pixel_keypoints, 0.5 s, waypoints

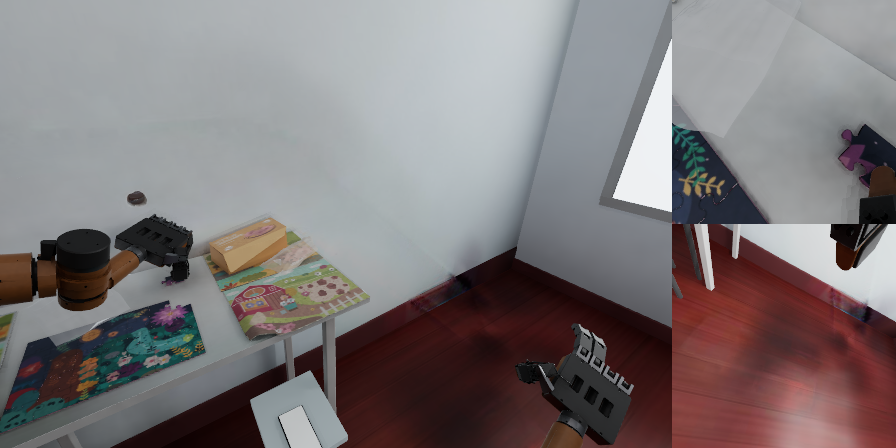R 525 366 807, -13 36 92, -99 5 -16, 150, tips -94 -46 167, -184 -206 115, -161 -231 111, -37 -90 42, -19 -109 34. L -468 132 937, -17 83 54, -45 -55 70, 38, tips -97 77 146, -95 114 149, -71 131 148, -37 91 42, -18 109 35. Base. Camera 530, -1 -91 -42

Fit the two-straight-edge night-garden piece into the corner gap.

R746721500t500500500i500500500m500500501r500500500l500500500 L329522503336566495338580501t500502498i506492497m506491497r500500500l500500499 B500500500
